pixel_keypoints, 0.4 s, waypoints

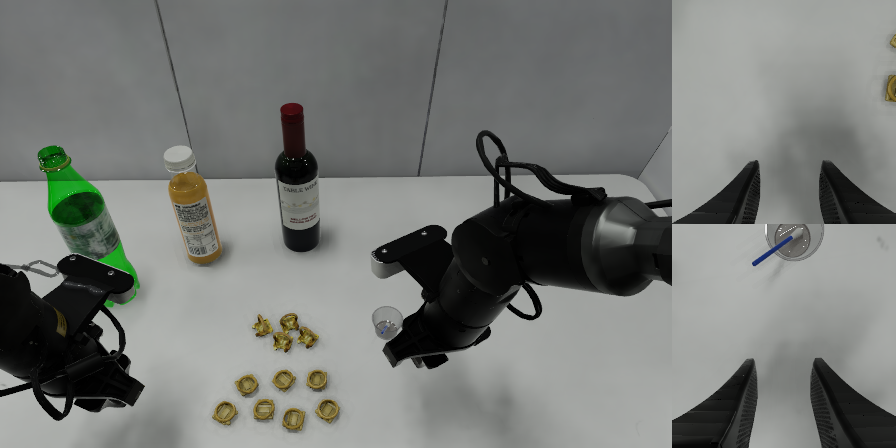R 104 135 539, -11 57 82, 86 -35 36, 29. L -239 169 509, 8 57 82, 93 26 -27, 33. Camera 561, 0 -72 -69

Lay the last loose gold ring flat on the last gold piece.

R628611501574699499612667502 L206675495292747499256724497
